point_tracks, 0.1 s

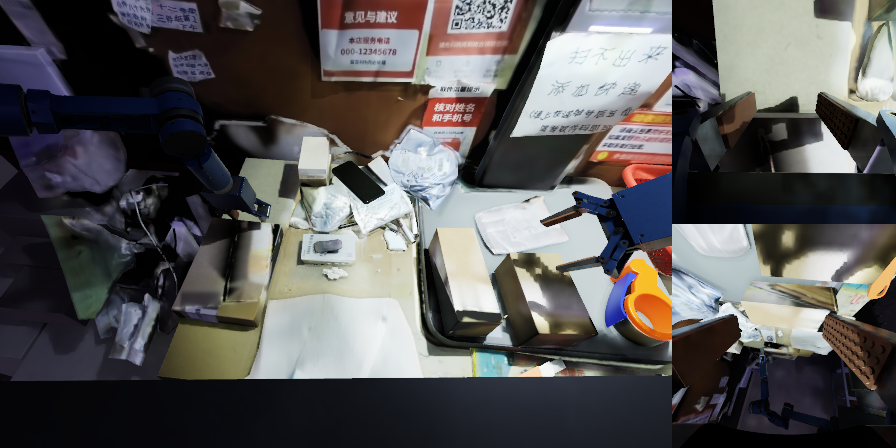R 353 36 525, -60 37 70, -1 88 -47, 73. L -208 -16 774, 4 33 94, 99 10 -8, 61. Base. Head 0 53. Camera 648, 0 -60 -80
0: (645.3, 217.2, 0.440)
1: (542.9, 220.8, 0.547)
2: (560.7, 272.8, 0.503)
10: (233.0, 197.2, 0.661)
11: (266.3, 219.0, 0.771)
12: (233.8, 215.8, 0.777)
base: (0.000, 0.000, 0.000)
head: (-0.001, 0.924)

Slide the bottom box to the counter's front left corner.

0: (647.9, 216.3, 0.438)
1: (544.4, 219.5, 0.545)
2: (562.7, 272.8, 0.500)
10: (230.8, 201.6, 0.654)
11: (264.5, 223.0, 0.764)
12: (232.2, 219.8, 0.770)
head: (0.000, 0.923)
